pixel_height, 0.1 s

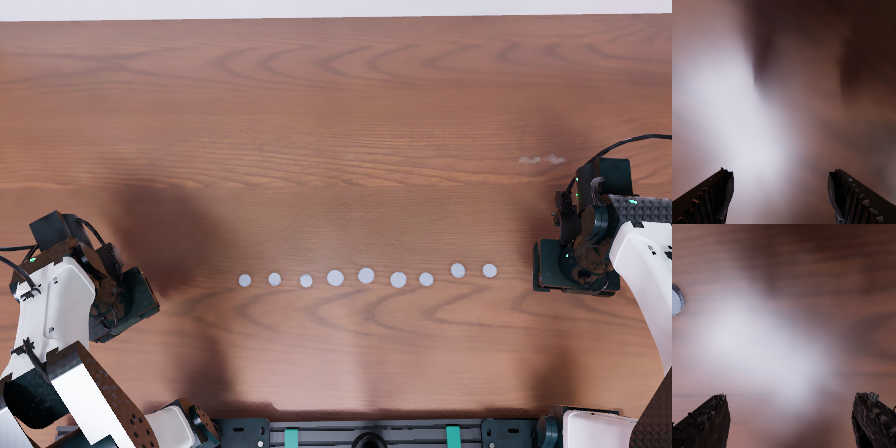R 297 828 198, -1 100 -2, 100 1 -9, 59. L -337 850 156, 1 100 -1, 86 0 52, 38. Camera 906, -4 94 33, 100 4 0

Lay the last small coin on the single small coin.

R560283074501501499501 L137315056500500500501
